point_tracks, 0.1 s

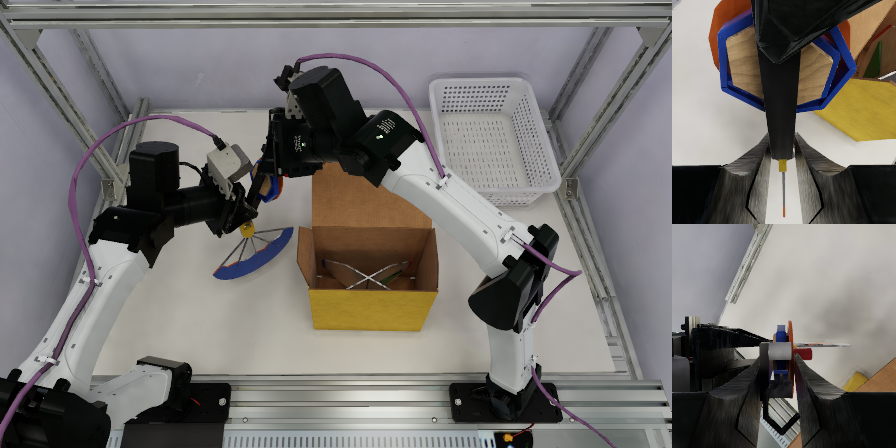R -111 -95 777, -70 -10 71, 71 -17 68, 24. L -151 -29 832, 72 -21 67, 58 70 -41, 18. Camera 954, -1 -51 -86
0: (317.7, 167.1, 0.692)
1: (257.7, 167.4, 0.762)
2: (279.3, 165.2, 0.792)
10: (187.2, 221.1, 0.752)
11: (255.8, 214.8, 0.824)
12: (244.8, 200.1, 0.839)

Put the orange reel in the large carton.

0: (317.7, 167.1, 0.692)
1: (263.7, 166.8, 0.770)
2: (273.6, 165.8, 0.784)
10: (187.2, 221.1, 0.751)
11: (259.1, 219.1, 0.819)
12: (241.8, 195.9, 0.844)
